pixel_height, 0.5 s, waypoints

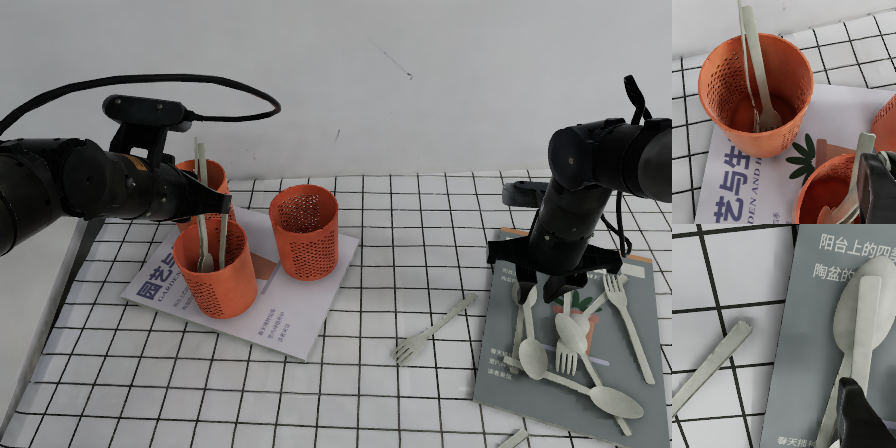R 232 527 351, 1 100 -4, 99 -2 -15, 23. L -180 398 410, 17 73 66, 96 1 -26, 2. Camera 580, -3 74 67, 100 4 0

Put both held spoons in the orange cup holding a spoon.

R532293047501500502499 L196200175501500500498
